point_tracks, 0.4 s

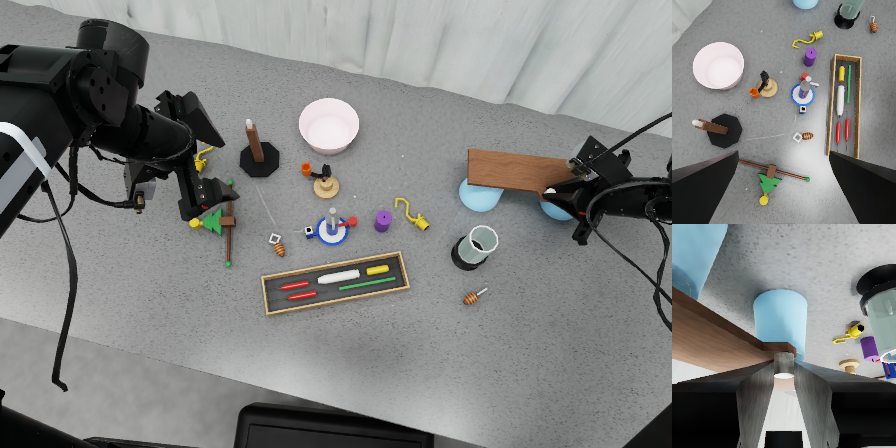R 347 -48 690, -57 -11 82, -60 73 -32, 14. L -148 -74 572, 46 17 87, 32 89 -34, 83. Camera 743, 2 -36 -93
0: (637.9, 198.5, 0.592)
1: (557.2, 186.5, 0.695)
2: (547.9, 201.4, 0.684)
10: (149.2, 137.1, 0.468)
11: (234.1, 202.0, 0.554)
12: (216.5, 136.9, 0.590)

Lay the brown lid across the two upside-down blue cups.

0: (628.9, 203.7, 0.614)
1: (549.9, 192.6, 0.714)
2: (544.4, 201.2, 0.708)
10: (149.4, 137.1, 0.468)
11: (234.2, 202.4, 0.555)
12: (216.5, 136.7, 0.590)
